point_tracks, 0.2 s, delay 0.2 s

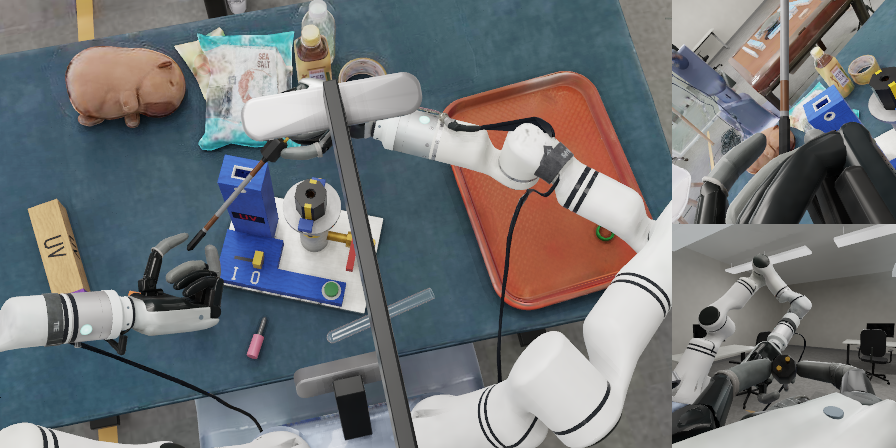R -73 -98 1038, -70 55 -46, -69 -69 23, 20, tips 2 97 121, -13 117 149, -14 79 83, -30 81 74, -49 81 77. L -183 26 1084, 13 -81 57, 74 47 49, 29, tips 4 92 122, 27 120 145, 27 71 84, 38 79 72, 51 86 60. Camera 1417, 0 -32 -95
0: (344.6, 98.8, 1.093)
1: (288.1, 155.9, 1.034)
2: (266.5, 134.4, 1.043)
3: (0.002, 0.097, 0.121)
4: (-0.013, 0.117, 0.149)
5: (-0.014, 0.079, 0.083)
6: (-0.030, 0.081, 0.074)
7: (-0.049, 0.081, 0.077)
10: (172.7, 325.7, 1.015)
11: (210.3, 252.9, 1.096)
12: (179.3, 235.7, 1.071)
13: (0.004, 0.092, 0.122)
14: (0.027, 0.120, 0.145)
15: (0.027, 0.071, 0.084)
16: (0.038, 0.079, 0.072)
17: (0.051, 0.086, 0.060)

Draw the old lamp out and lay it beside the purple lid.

0: (344.7, 98.9, 1.093)
1: (282.7, 150.5, 1.036)
2: (271.9, 139.7, 1.041)
4: (-0.013, 0.117, 0.150)
10: (173.5, 321.9, 1.017)
11: (201.6, 244.6, 1.092)
12: (189.1, 237.6, 1.082)
13: (0.002, 0.096, 0.115)
14: (0.026, 0.108, 0.140)
